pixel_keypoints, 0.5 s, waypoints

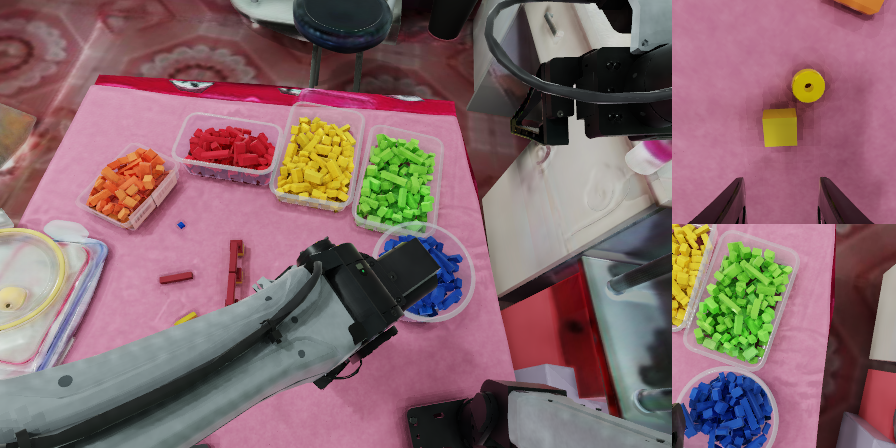R 232 -105 354, -14 -4 99, 99 -8 14, 98. L -11 164 479, -8 44 89, 68 -64 37, 35. Camera 560, 9 -45 -89

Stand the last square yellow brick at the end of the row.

R862277499675348499779342499 L493648522501649519472698515
